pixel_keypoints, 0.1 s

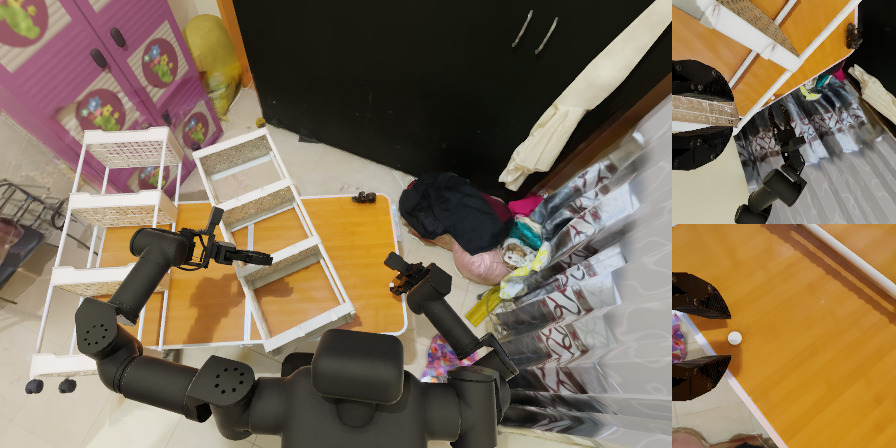R 230 227 1391, -24 25 94, 53 -78 34, 41. L -213 110 1139, 87 20 45, 43 14 -89, 28. Camera 1427, 1 -39 -92

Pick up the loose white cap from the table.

R573585512556598512563583509 L393543500434555504430550497
